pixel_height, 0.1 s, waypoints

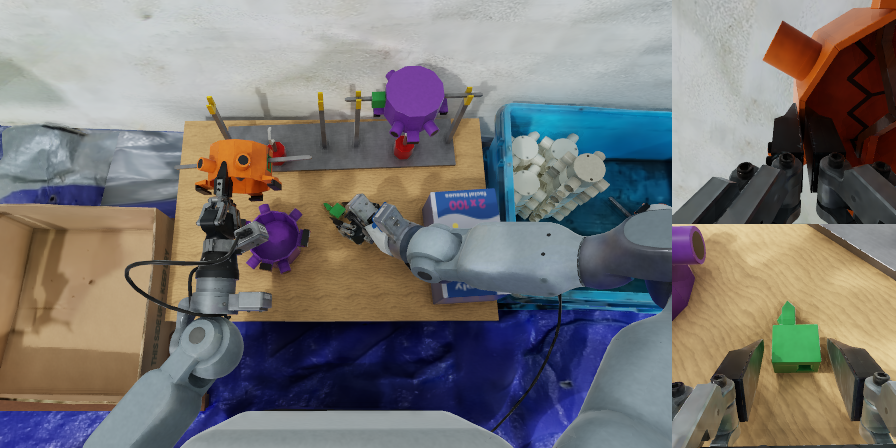R -9 1007 326, -58 66 48, 63 0 77, 43. L -199 730 317, 2 -9 100, 25 97 8, 4. Camera 1184, -2 96 28, 100 2 0

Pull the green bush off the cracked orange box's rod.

R340213179501499500501 L225167454500500499496
